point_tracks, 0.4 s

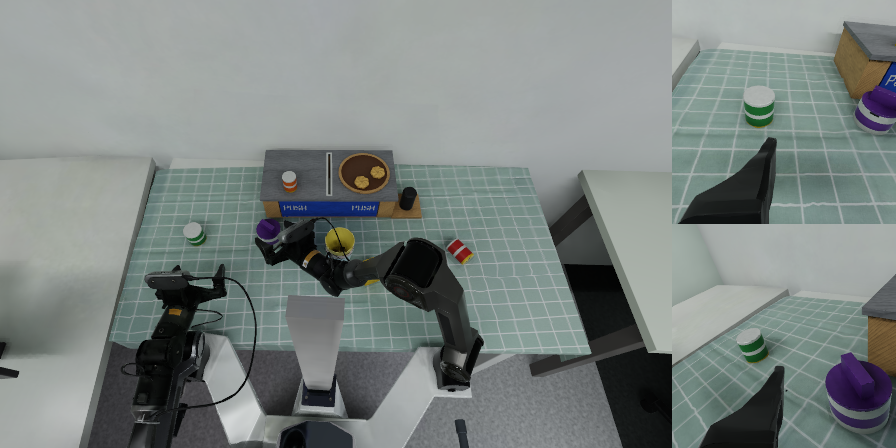R -160 25 917, -73 -43 53, 68 -45 58, 87. L -323 111 839, 3 -59 81, 100 -3 -6, 100. Camera 914, 2 -52 -85
0: (306.1, 255.9, 0.854)
1: (257.5, 243.5, 0.886)
2: (289.8, 224.3, 0.947)
10: (180.2, 310.6, 0.742)
11: (224.7, 270.2, 0.836)
12: (175.1, 271.1, 0.843)

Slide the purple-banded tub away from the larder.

0: (300.7, 266.6, 0.899)
1: (258.3, 249.0, 0.942)
2: (291.2, 230.2, 0.987)
